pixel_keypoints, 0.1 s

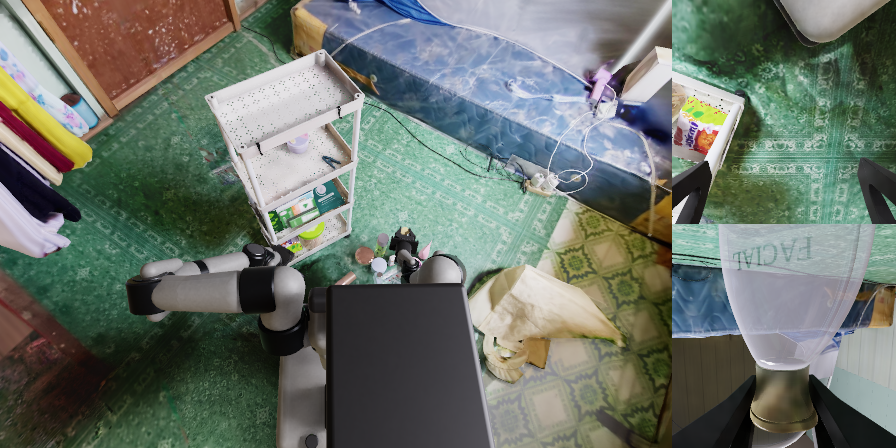R 272 24 1428, 19 -68 71, -98 -17 11, 31. L -198 158 1196, -3 45 89, -55 74 -39, 89. Camera 1494, 0 -46 -89

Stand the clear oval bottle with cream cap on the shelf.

R572533484574500486569499484 L436552500
